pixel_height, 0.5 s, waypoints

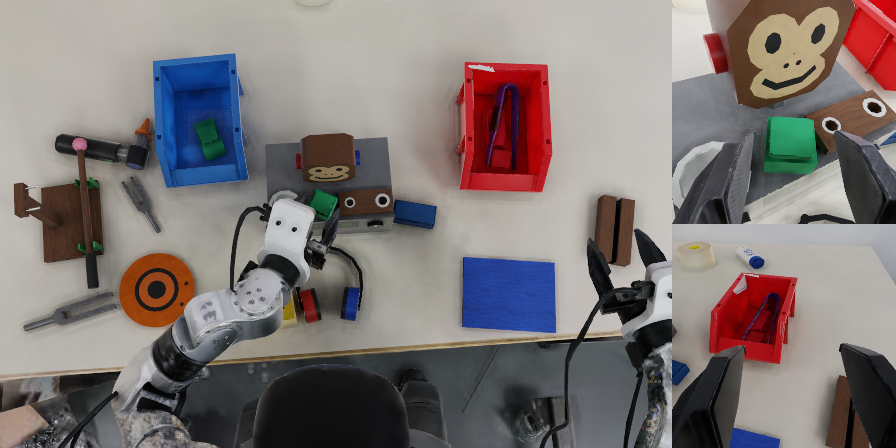R 324 740 174, -18 26 95, 98 2 18, 52. L -23 810 240, 40 42 82, 91 -8 -40, 45. Camera 922, 0 97 26, 100 0 0

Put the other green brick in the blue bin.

R614244182500500500501 L321204094500500500471
